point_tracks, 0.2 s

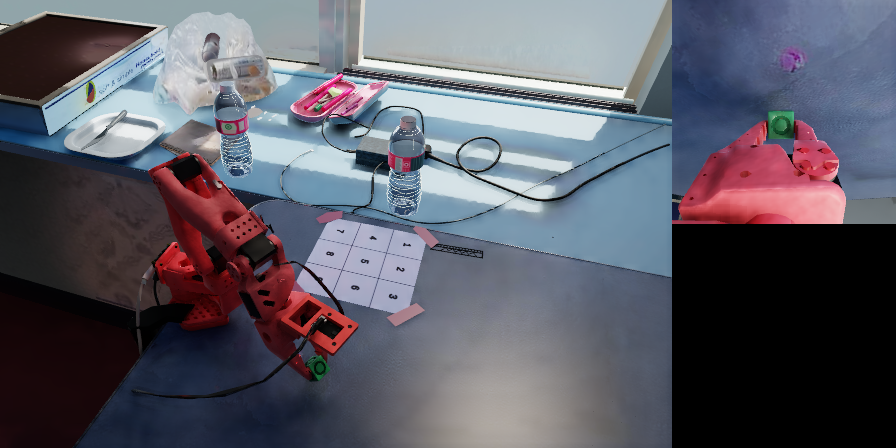R -26 168 562, 37 88 30, 66 -48 58, 21. Camera 529, 1 -76 -65
0: (274.5, 278.7, 0.526)
1: (303.1, 373.1, 0.550)
2: (326.1, 351.3, 0.574)

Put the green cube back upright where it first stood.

0: (266.6, 282.5, 0.530)
1: (300.9, 374.5, 0.552)
2: (317.3, 359.9, 0.568)
